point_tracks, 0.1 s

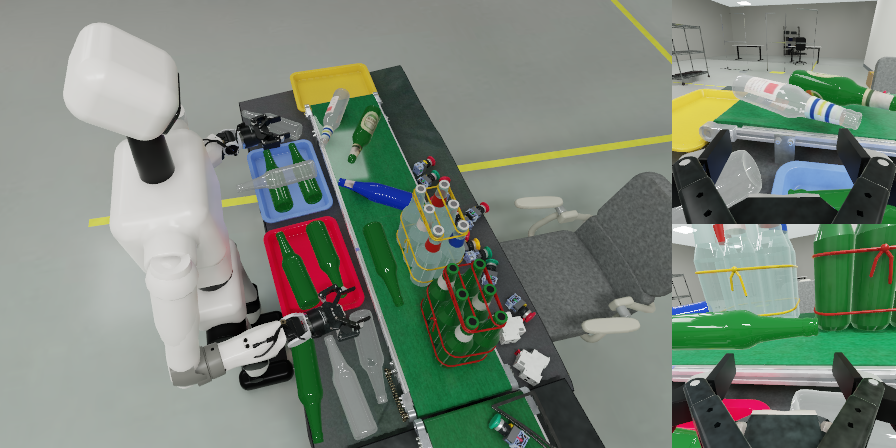R 74 216 1189, 90 -34 26, 42 81 -40, 88. L -178 -344 1518, 91 -32 27, 42 75 -51, 88. Camera 1215, 0 -55 -84
0: (323.2, 319.7, 1.157)
1: (354.2, 285.2, 1.210)
2: (371.8, 320.2, 1.167)
10: (252.8, 135.4, 1.486)
11: (291.2, 136.2, 1.491)
12: (280.1, 116.5, 1.546)

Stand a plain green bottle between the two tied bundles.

0: (323.5, 319.4, 1.155)
1: (354.5, 285.8, 1.210)
2: (371.6, 318.3, 1.168)
